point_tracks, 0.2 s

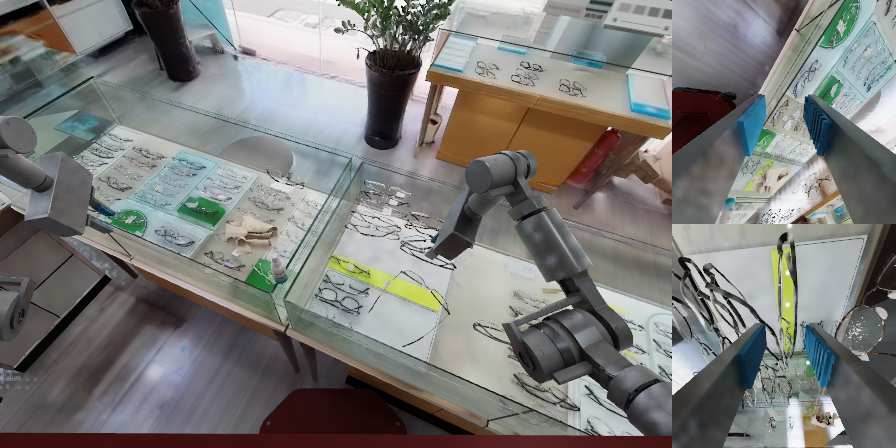R 235 56 767, -20 50 85, -47 71 -52, 35. L -534 -8 744, 5 40 91, -17 -90 40, 35. Base. Head 0 55. Camera 704, 1 -59 -81
0: (460.6, 222.5, 0.665)
1: (437.7, 239.1, 0.781)
2: (430.5, 256.2, 0.752)
10: (63.5, 195.8, 0.634)
11: (107.6, 210.3, 0.755)
12: (104.8, 231.3, 0.733)
base: (0.000, 0.000, 0.000)
head: (0.000, 0.958)

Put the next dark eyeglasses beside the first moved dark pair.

0: (457.8, 228.3, 0.680)
1: (435.7, 243.9, 0.796)
2: (428.6, 260.8, 0.767)
10: (63.7, 195.9, 0.634)
11: (107.7, 210.3, 0.755)
12: (104.9, 231.5, 0.733)
head: (0.000, 0.957)
